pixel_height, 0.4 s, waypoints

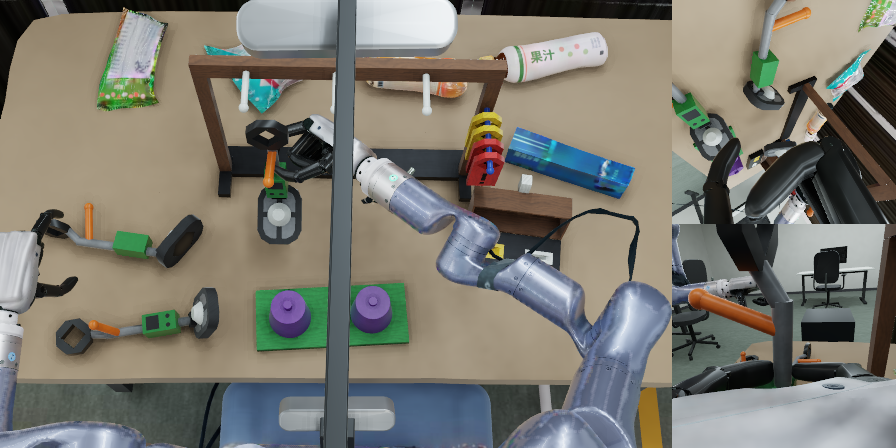R -89 1061 524, -97 7 -23, -22 9 97, 12, tips -9 97 122, -23 102 146, -27 73 96, -43 81 86, -57 79 69. L -383 1102 408, 64 59 49, -14 -54 83, 84, tips 27 68 141, 42 140 148, 37 72 86, 53 78 76, 67 77 62. Camera 1278, 0 93 38, 100 0 0

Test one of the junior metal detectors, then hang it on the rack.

R257152223508499502488i500499500m500500500 L063251176500500500503i500500500
